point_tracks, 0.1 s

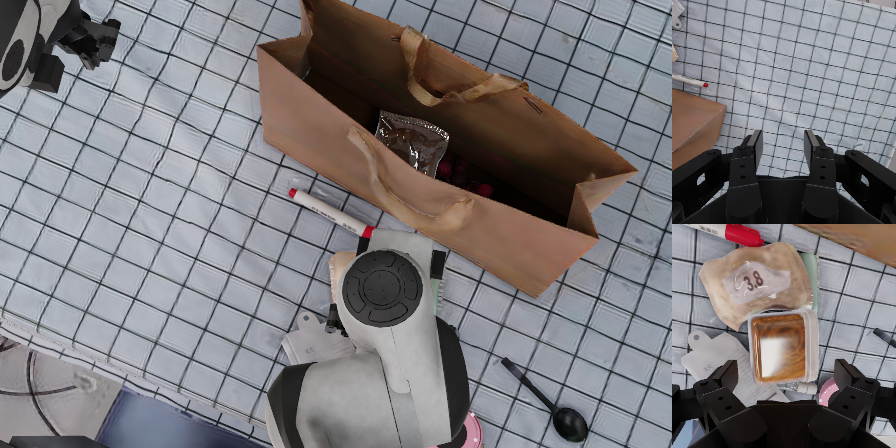R 66 131 1249, 8 23 97, 98 17 -12, 85. L -261 -169 1057, 0 19 98, -98 -21 4, 38. Camera 1350, 0 -19 -98
0: (389.9, 323.1, 1.132)
1: (348.4, 329.6, 1.255)
2: (438.6, 346.7, 1.242)
10: (33.3, 2.3, 0.940)
11: (38.0, 43.9, 1.059)
12: (95.5, 56.0, 1.056)

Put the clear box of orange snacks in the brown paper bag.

0: (391.8, 329.1, 1.134)
1: (350.4, 332.0, 1.257)
2: (440.4, 349.4, 1.244)
10: (33.3, 2.4, 0.939)
11: (37.8, 43.9, 1.059)
12: (95.8, 56.2, 1.056)
